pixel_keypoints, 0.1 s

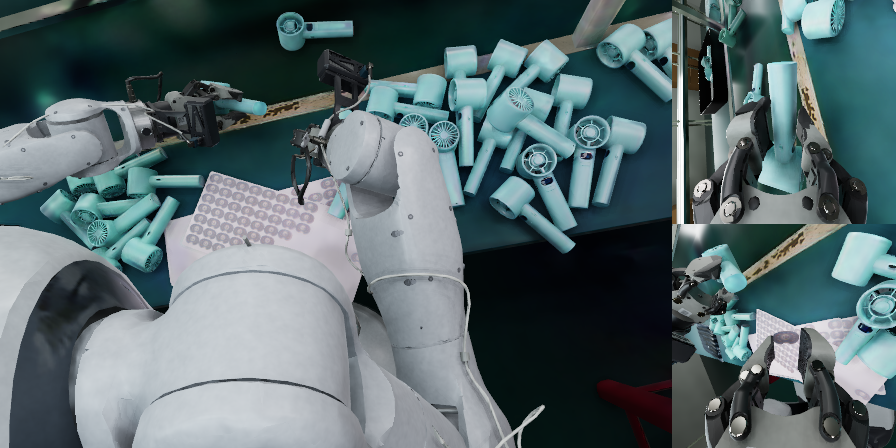R -41 -126 703, -39 -23 89, 88 20 43, 26. L -171 -206 774, 84 -32 43, 6 85 52, 25. Camera 800, -18 -22 -96

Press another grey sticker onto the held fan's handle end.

R503373511454354497477364500 L333346500403336495401310505
